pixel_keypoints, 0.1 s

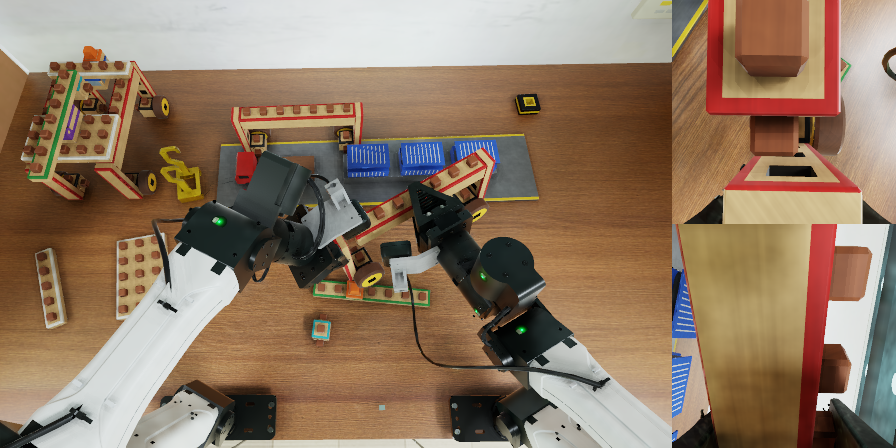R 121 -38 609, -45 -75 49, -19 -45 -87, 43. L 2 45 619, 57 18 80, 44 75 -48, 31. Camera 785, -1 -36 -93

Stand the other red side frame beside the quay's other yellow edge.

R627556500580468470579457532 L451525501505546515499531491
